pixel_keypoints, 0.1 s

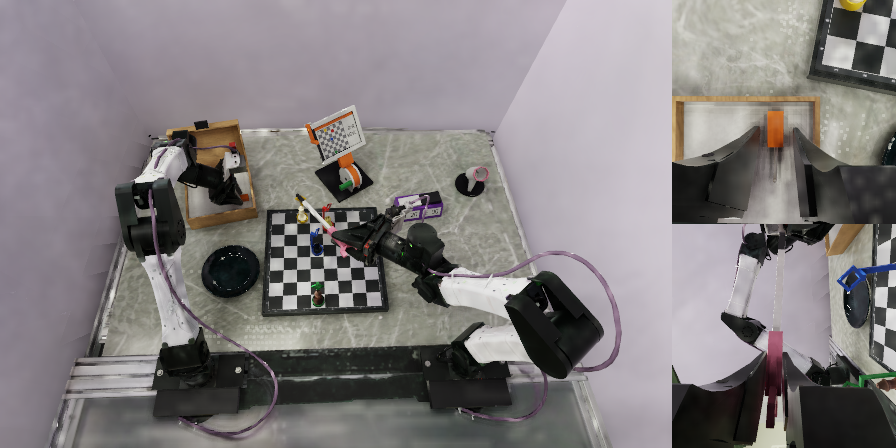R 8 27 850, -85 -42 33, -1 64 77, 14. L -275 -83 1082, 74 19 65, 23 83 -50, 33. Camera 953, 2 -52 -86

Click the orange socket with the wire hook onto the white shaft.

R551554500504514506503522494 L365440503407470502404445506
